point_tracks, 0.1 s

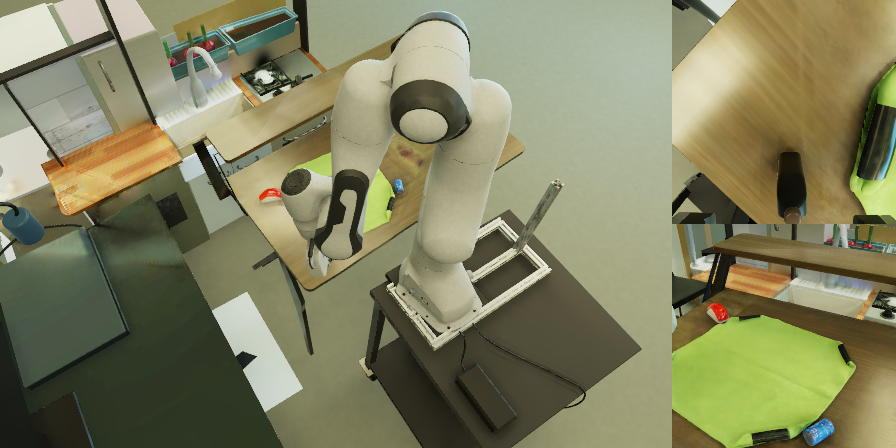R -20 63 1300, 22 53 82, 13 -85 52, 59. Camera 1203, 0 -52 -85
0: (316.0, 223.6, 1.202)
1: (326.0, 263.1, 1.280)
2: (330.4, 235.6, 1.321)

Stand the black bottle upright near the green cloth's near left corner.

0: (314.9, 227.2, 1.223)
1: (326.6, 264.7, 1.301)
2: (329.0, 239.3, 1.340)
